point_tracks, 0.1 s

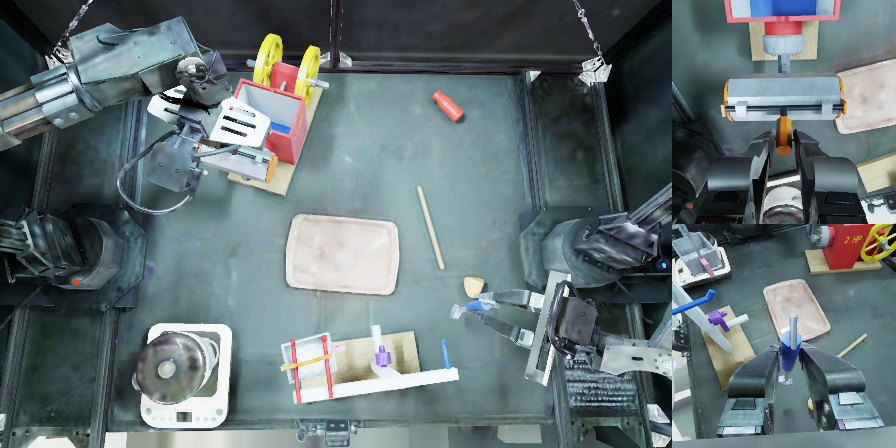R 214 122 631, -83 -21 53, 36 -91 21, 15. L -162 -113 629, -7 31 95, 95 32 -3, 13. Camera 850, 4 -22 -97
0: (568.9, 333.4, 0.567)
1: (475.9, 316.9, 0.627)
2: (482.6, 294.9, 0.634)
10: (210.3, 100.5, 0.515)
11: (237.5, 151.4, 0.628)
12: (216.7, 144.5, 0.629)

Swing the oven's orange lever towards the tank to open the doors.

0: (568.9, 333.3, 0.568)
1: (477.3, 312.1, 0.628)
2: (481.2, 299.4, 0.633)
10: (218.8, 81.1, 0.525)
11: (243.1, 133.4, 0.638)
12: (225.8, 128.0, 0.639)
